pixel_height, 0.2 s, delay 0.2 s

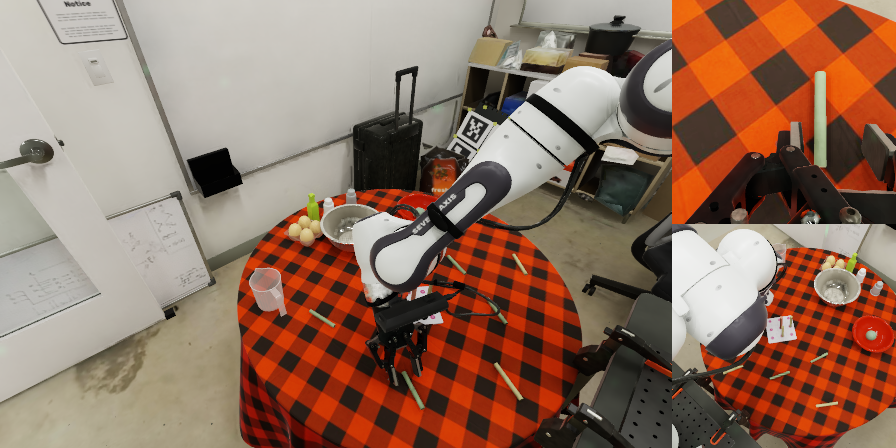R 118 681 336, 19 79 -58, -94 -3 -35, 50. Camera 709, -3 62 78, 100 4 0

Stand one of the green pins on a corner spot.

R406375016500501496500
